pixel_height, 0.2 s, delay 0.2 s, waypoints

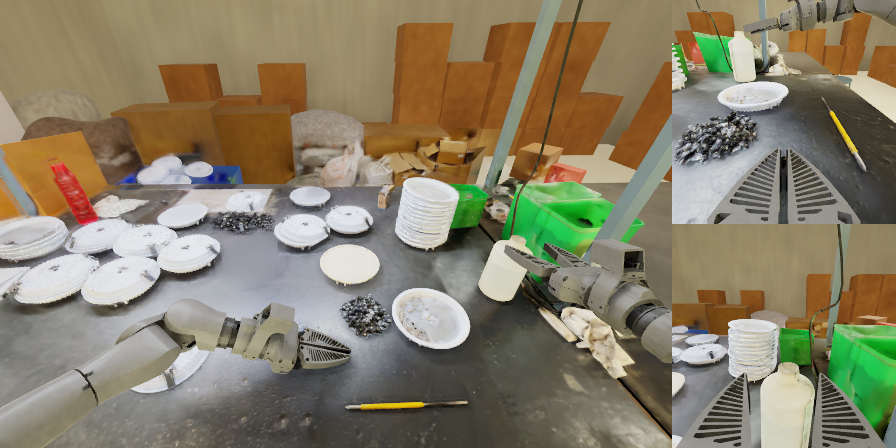R 454 397 510, -8 21 98, 100 0 8, 88. L 15 570 355, 91 40 7, 7 1 -100, 7. Base. Camera 586, 0 54 84, 100 1 0

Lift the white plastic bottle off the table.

R529249189499498500501 L345342062499499501493 B499500500
